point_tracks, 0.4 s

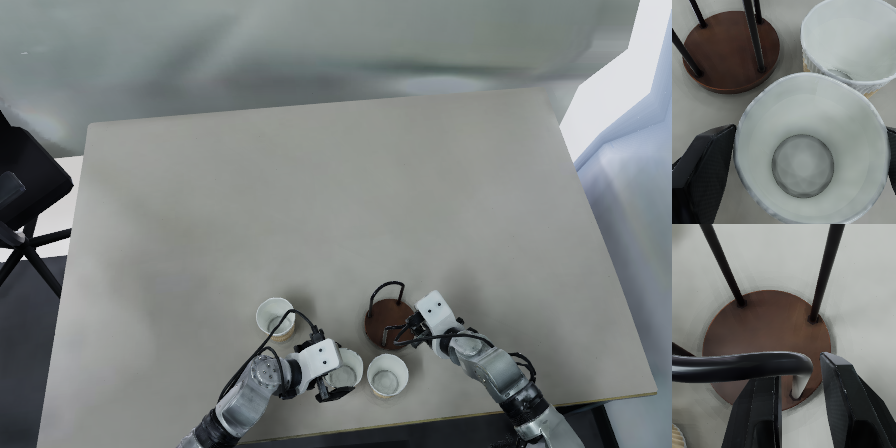R 147 179 1001, -46 -21 86, 79 -55 28, 17. L 13 252 938, 75 9 66, 31 84 -46, 71. Camera 1042, -2 -47 -88
0: (456.7, 346.5, 0.897)
1: (407.2, 326.1, 0.995)
2: (422.1, 314.0, 1.006)
10: (288.0, 375.0, 0.859)
11: (351.8, 393.8, 0.917)
12: (335.5, 343.6, 0.959)

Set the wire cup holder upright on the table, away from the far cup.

0: (455.7, 346.2, 0.897)
1: (409.4, 323.0, 0.997)
2: (417.3, 316.5, 1.003)
10: (290.8, 376.6, 0.866)
11: (353.7, 393.9, 0.926)
12: (337.4, 345.3, 0.966)
